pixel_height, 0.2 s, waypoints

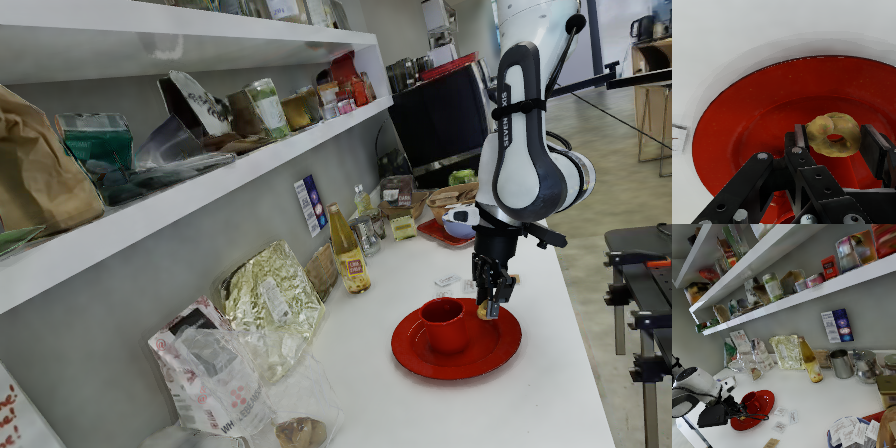R 170 463 661, -31 95 -2, 6 0 -100, 41. Camera 525, -10 29 95, 95 31 0

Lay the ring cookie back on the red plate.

R484308058501502500501
